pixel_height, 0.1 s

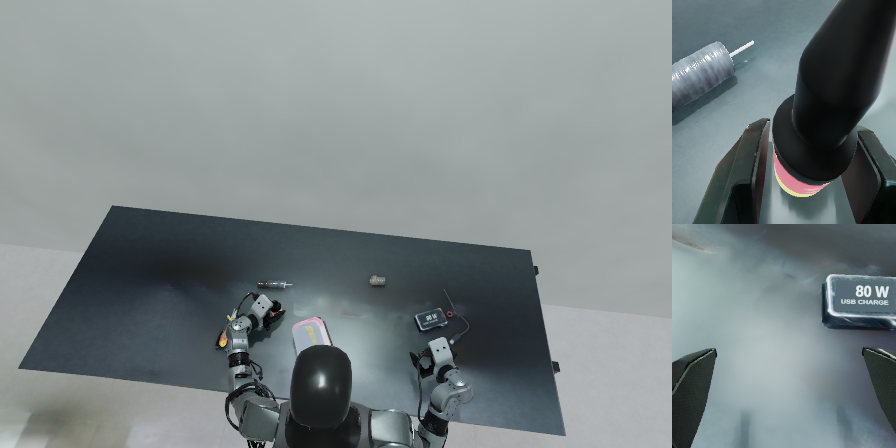R 288 1109 318, -28 62 74, 94 2 34, 82. L -162 1189 475, 65 47 60, 69 -2 -73, 36. Camera 1217, 2 82 57, 100 -2 0

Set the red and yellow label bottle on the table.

R426350107 L279307028500500500526
